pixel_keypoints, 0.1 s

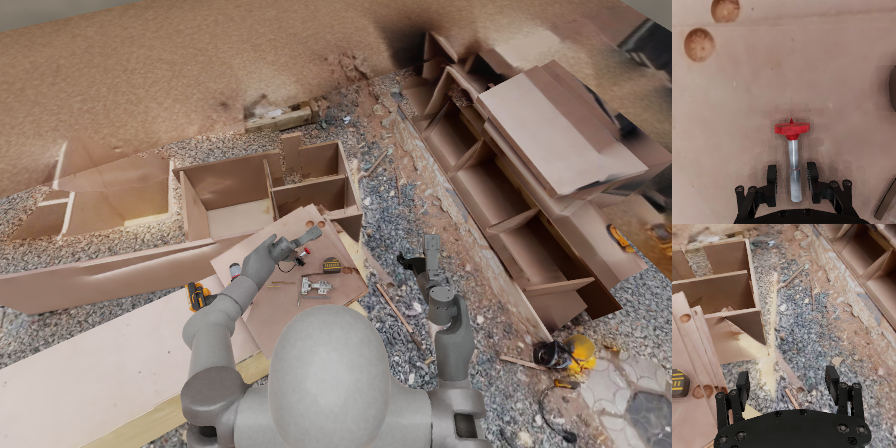R 249 98 1101, -6 -44 90, 100 -7 4, 70. L -153 130 1370, 14 16 98, 64 74 -21, 29. Camera 1272, 1 -50 -87

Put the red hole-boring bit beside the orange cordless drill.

L454546502465553503459545500
